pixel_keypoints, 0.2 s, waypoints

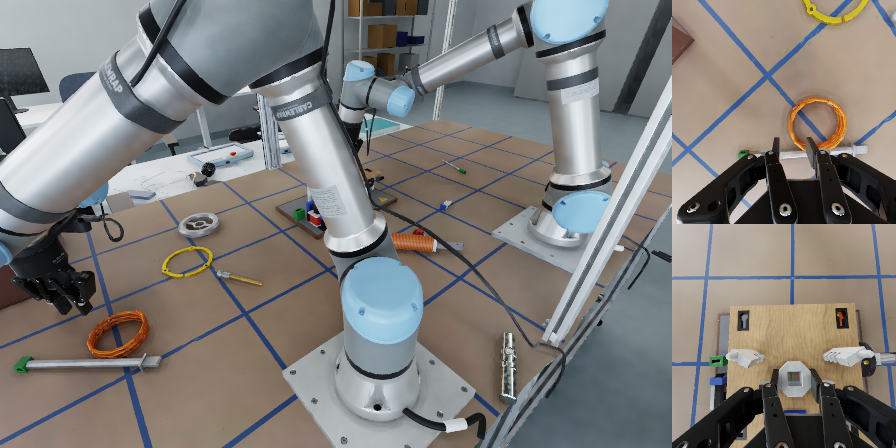R 15 -187 1081, -15 71 69, 77 -35 53, 41. L -509 164 643, 1 81 59, 100 2 -5, 38. Camera 579, -1 -84 -54

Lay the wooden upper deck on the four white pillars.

R511374510502424519507422499 L209557500257625500226624500
